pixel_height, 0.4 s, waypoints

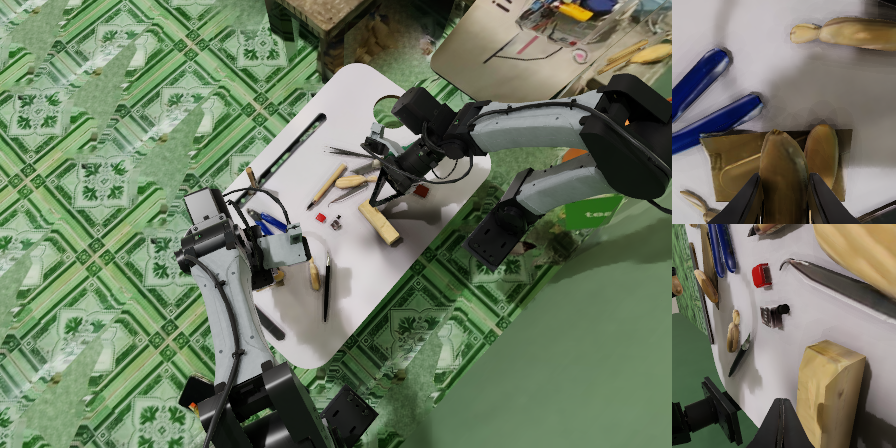R 76 825 261, -66 57 -50, 44 82 36, 0. L -127 818 141, 19 97 12, 29 6 -95, 23. Camera 878, 0 97 25, 100 0 0

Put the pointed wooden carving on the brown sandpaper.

R376200053499500500500 L256254044497510502496
